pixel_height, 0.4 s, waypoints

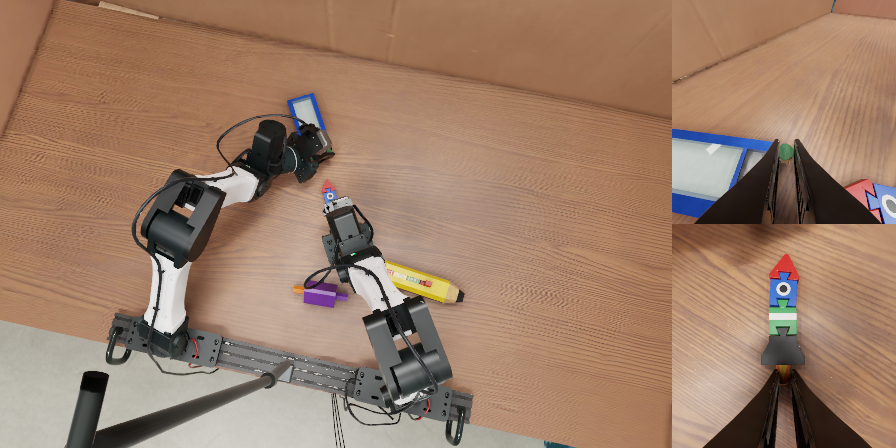R 10 1154 261, -14 88 46, 95 -1 31, 13. L -26 1138 454, 78 50 37, 42 0 -91, 13. Camera 1172, 0 97 24, 100 0 0

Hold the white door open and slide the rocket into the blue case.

R343234018500500500494 L317171033499499501496
